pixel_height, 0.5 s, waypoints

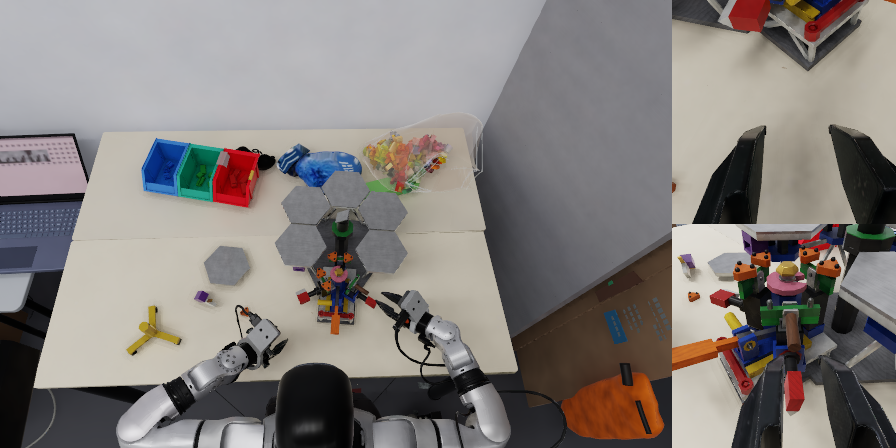R 121 954 313, -76 28 58, 61 -1 80, 19. L -120 1015 243, 55 63 55, 67 5 -74, 36. Camera 1102, 1 88 47, 100 -1 0

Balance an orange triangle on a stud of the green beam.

R383299149500500500499 L234318051481495512501
